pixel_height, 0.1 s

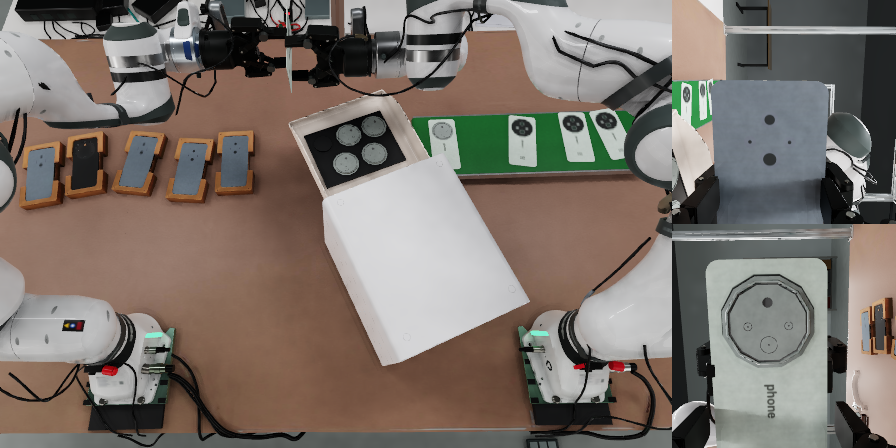R -111 647 600, -100 0 -2, 0 100 0, 89. L -113 647 629, 100 0 2, 0 -100 0, 73. Camera 1047, -2 94 35, 100 2 0

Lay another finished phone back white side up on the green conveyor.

R287060400500500500498 L287048400500500500489
